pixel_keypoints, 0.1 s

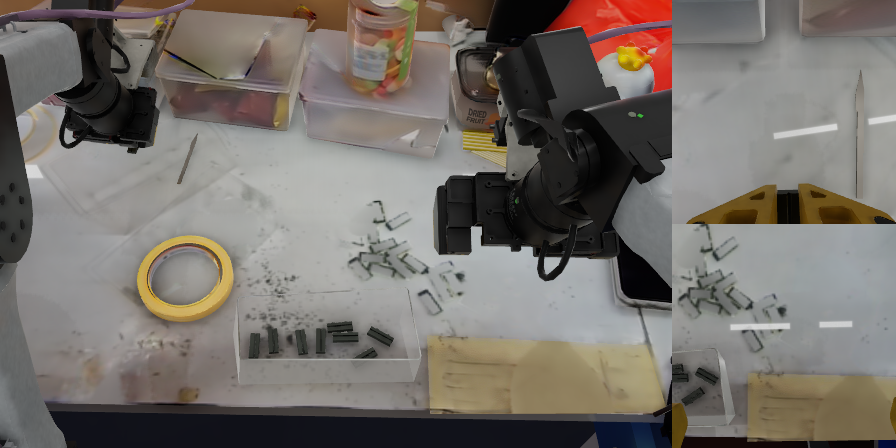R 161 8 640, -4 22 98, 100 1 3, 94. L -251 -113 859, 4 19 98, 99 11 -6, 9. Camera 707, 2 -58 -82

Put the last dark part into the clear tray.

R730467491622511495748510493 L265316503309370503293368502
